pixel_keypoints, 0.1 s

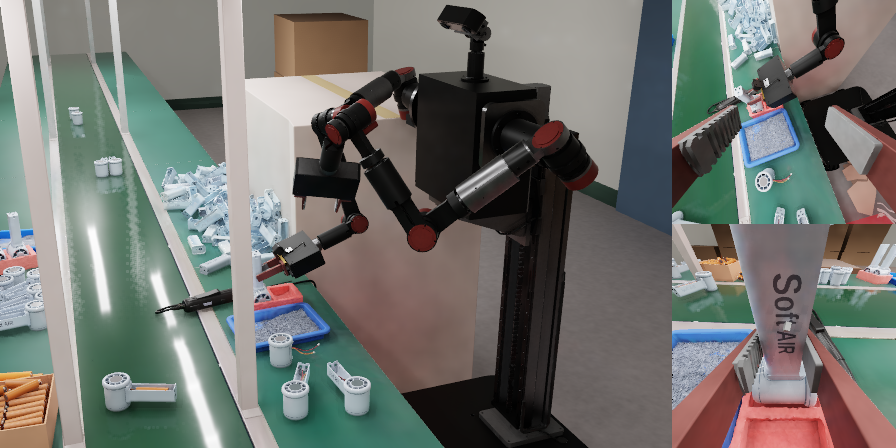R -197 128 1971, -88 44 -18, -36 -35 86, 30. L -36 -44 1768, -13 47 87, 99 9 10, 70. Camera 903, 0 -94 -34

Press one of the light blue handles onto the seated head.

R465545500426580508424575495 L490431500504474500464469500
